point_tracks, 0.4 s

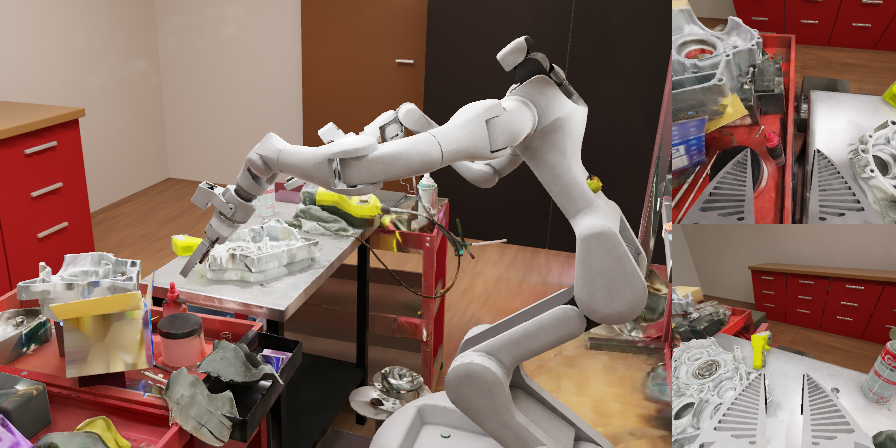R -134 -123 2121, -87 47 17, 0 -34 94, 48. L -351 101 1755, -57 71 41, 25 -33 91, 79. Camera 797, 0 -94 -34
0: (325.6, 163.0, 2.101)
1: (290.1, 186.0, 2.089)
2: (291.4, 179.3, 2.153)
10: (217.8, 230.4, 1.706)
11: (201.8, 257.7, 1.800)
12: (184.5, 272.9, 1.710)

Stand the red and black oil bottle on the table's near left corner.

0: (325.6, 163.0, 2.101)
1: (290.0, 186.1, 2.089)
2: (291.4, 179.3, 2.154)
10: (215.6, 231.8, 1.697)
11: (198.6, 258.8, 1.791)
12: (181.6, 274.7, 1.698)
